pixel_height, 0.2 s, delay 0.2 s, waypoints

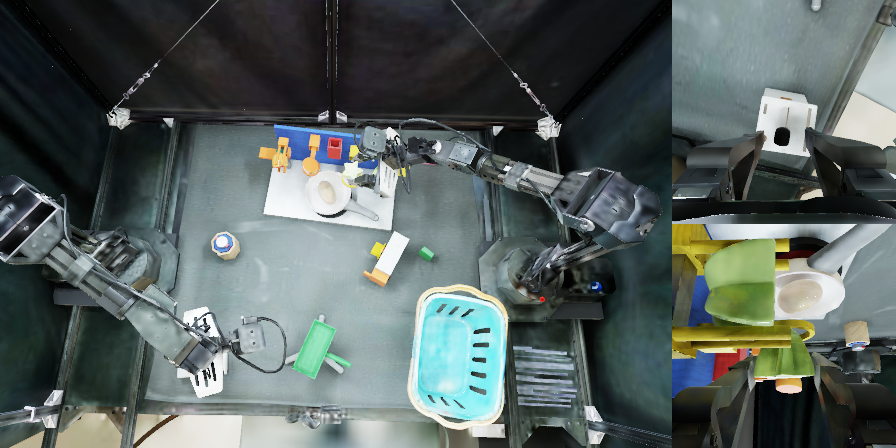R 46 894 409, -76 64 11, -15 -1 -99, 43. L -247 881 5, -7 100 -3, 27 -1 -96, 38. Camera 1043, 1 95 30, 100 -1 0

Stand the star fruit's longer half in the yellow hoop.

R354172148500499500518 L208354158501499502462
